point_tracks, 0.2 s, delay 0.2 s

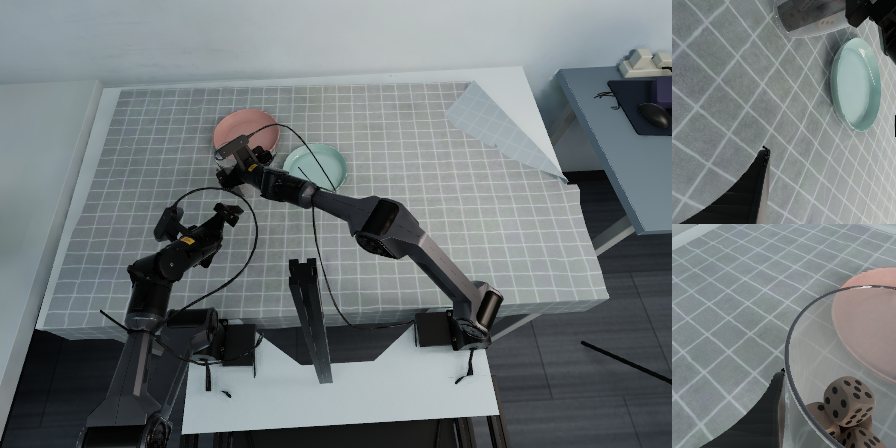R -260 -155 1002, -58 -31 75, 74 -59 32, 82. L -243 9 860, 27 -30 91, 56 -72 -41, 100. Camera 937, -2 -46 -89
0: (254.6, 173.6, 0.912)
1: (218.2, 174.6, 0.986)
2: (251.0, 153.0, 1.019)
10: (192.8, 247.5, 0.750)
11: (238.4, 208.0, 0.836)
12: (213.9, 247.0, 0.884)

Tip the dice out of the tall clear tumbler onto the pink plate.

0: (266.9, 147.4, 0.869)
1: (229.8, 143.2, 0.937)
2: (252.0, 136.5, 0.970)
10: (193.7, 225.0, 0.746)
11: (238.8, 186.7, 0.830)
12: (227.0, 235.3, 0.875)
